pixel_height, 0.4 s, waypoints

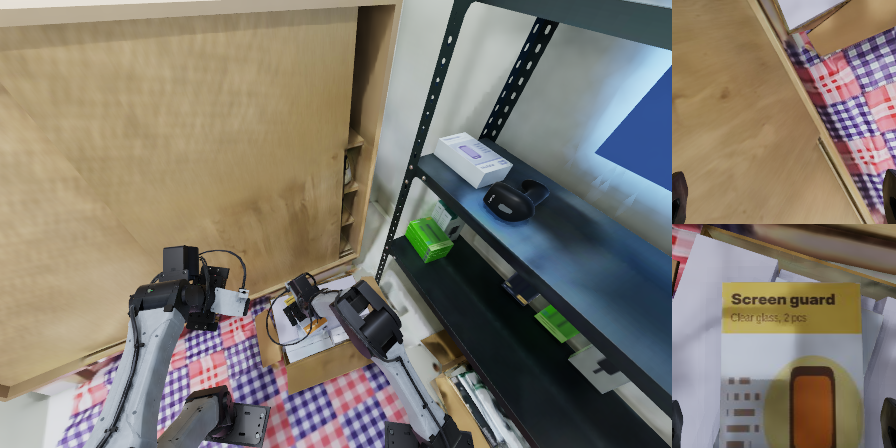R -95 925 421, -29 88 37, 77 -1 63, 97. L -280 640 312, 1 89 46, -9 46 -88, 97. Camera 1214, 2 74 67, 100 -3 0

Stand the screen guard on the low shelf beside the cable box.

R306311267496501496501 L219297574500500499501
